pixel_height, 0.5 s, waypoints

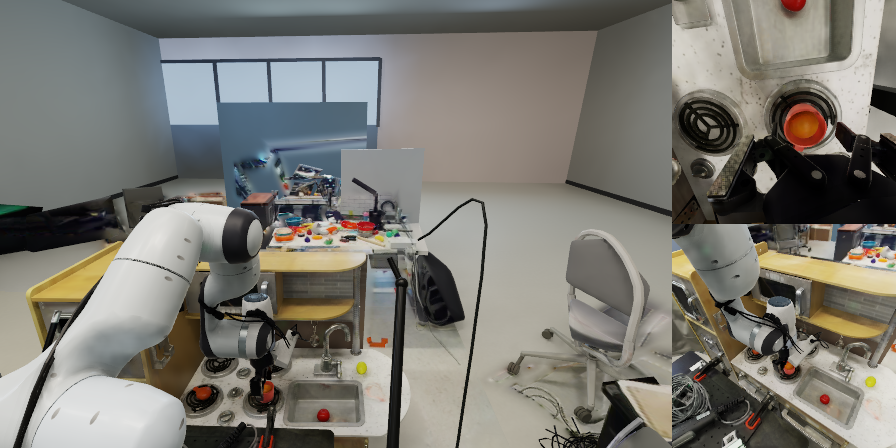R -229 827 855, 0 100 5, -12 5 -99, 79. Camera 884, 0 30 95, 100 0 0

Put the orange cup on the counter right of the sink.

R267390048502499499499
